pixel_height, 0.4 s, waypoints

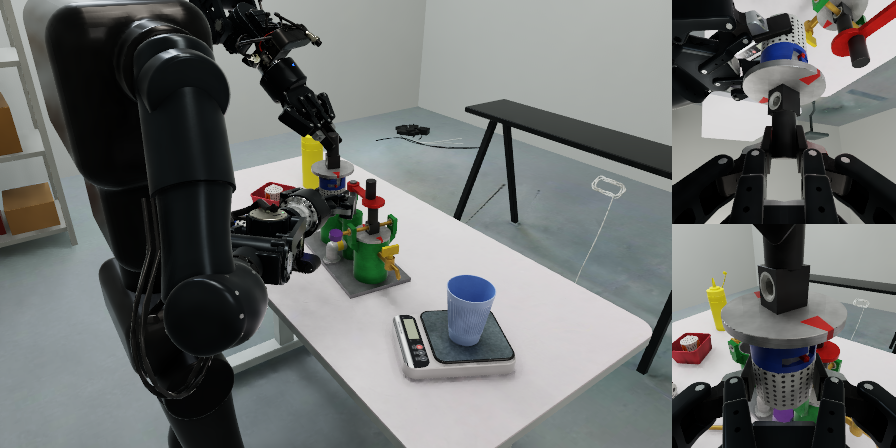R -5 418 890, 35 18 92, 93 1 -36, 51. L -8 311 889, 62 69 -36, 51 0 86, 23. Camera 652, 0 48 88, 100 0 0

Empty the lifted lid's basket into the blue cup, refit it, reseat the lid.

R333195233500480499459 L332141341500521501477
